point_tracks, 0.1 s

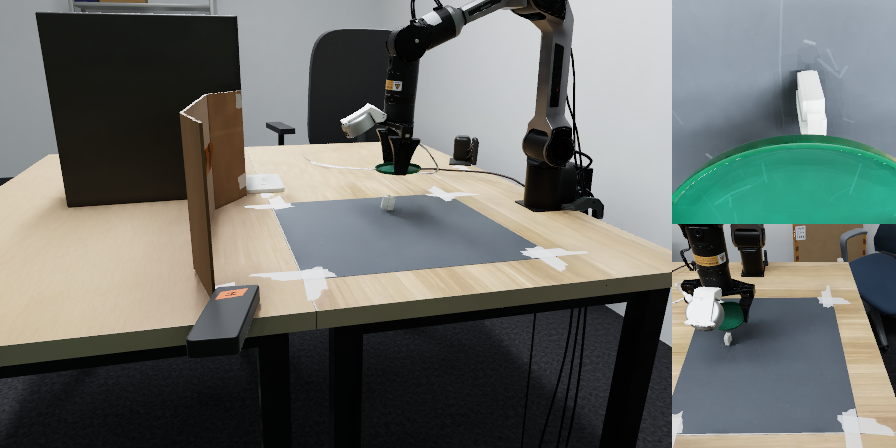R 112 -117 1004, -4 95 31, -13 -31 94, 86. Camera 300, 0 -95 -31
0: (399.4, 99.2, 0.967)
1: (401.1, 169.0, 0.954)
2: (388.3, 157.8, 1.054)

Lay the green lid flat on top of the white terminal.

0: (406.5, 99.9, 0.971)
1: (406.1, 168.8, 0.964)
2: (394.5, 158.5, 1.054)
